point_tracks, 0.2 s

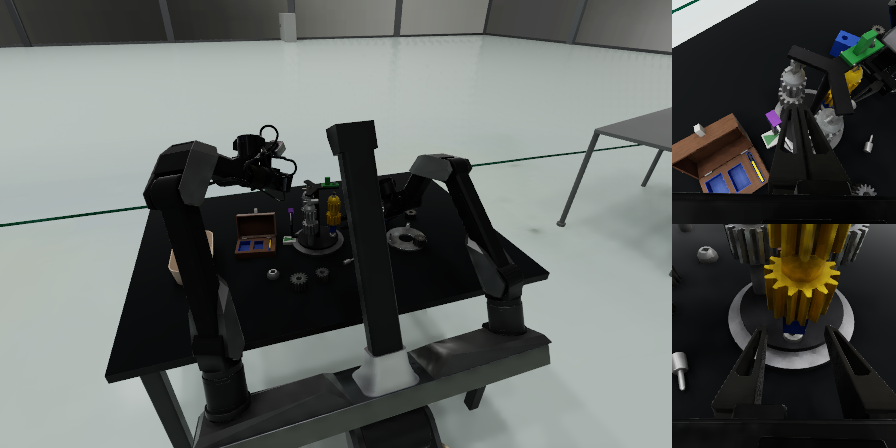R 22 -4 1157, -96 28 6, -11 -55 83, 43. L -140 -120 1021, 40 -2 92, 89 24 -38, 0. Camera 680, 0 -85 -53
0: (378.1, 212.5, 1.150)
1: (344.1, 228.3, 1.131)
2: (341.7, 217.7, 1.183)
10: (263.2, 178.5, 0.911)
11: (290.5, 183.3, 1.017)
12: (284.7, 182.0, 1.025)

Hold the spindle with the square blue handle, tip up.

0: (378.5, 212.9, 1.152)
1: (344.5, 228.8, 1.133)
2: (342.2, 218.2, 1.187)
10: (276.9, 177.7, 0.914)
11: (303.8, 180.6, 1.019)
12: (297.9, 179.2, 1.027)
